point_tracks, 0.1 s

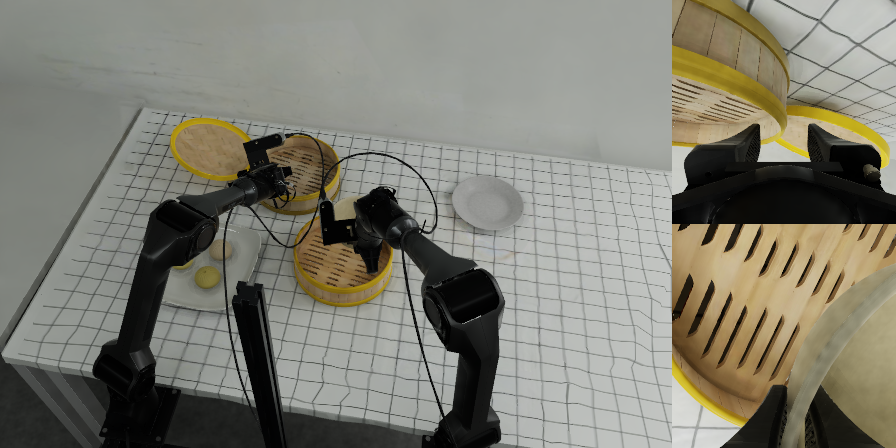R 55 47 1256, -5 33 94, -12 -94 32, 6. L -188 -110 1456, -26 -10 96, -93 29 -22, 40. Camera 1137, 0 -64 -77
0: (369.5, 228.0, 1.142)
1: (364.1, 253.1, 1.251)
2: (362.3, 240.9, 1.260)
10: (263.5, 179.0, 1.341)
11: (243.7, 180.8, 1.449)
12: (268.2, 174.0, 1.463)

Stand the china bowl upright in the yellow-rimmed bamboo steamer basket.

0: (355.5, 230.2, 1.161)
1: (349.9, 254.7, 1.270)
2: (347.6, 245.7, 1.276)
10: (264.5, 180.4, 1.345)
11: (244.3, 181.7, 1.453)
12: (268.6, 175.1, 1.466)
